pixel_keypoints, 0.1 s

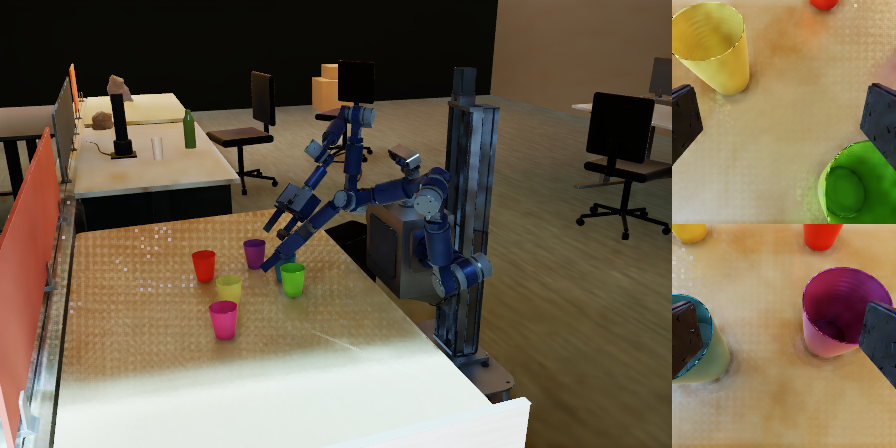R -204 27 2026, -59 79 -15, -58 -28 77, 86. L -190 109 1805, -68 58 44, 31 -32 89, 86. Base. Camera 854, 0 -94 -34

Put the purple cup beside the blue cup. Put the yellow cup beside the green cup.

R460469504446518504430504503 L460520499438546497426567496 B500500500
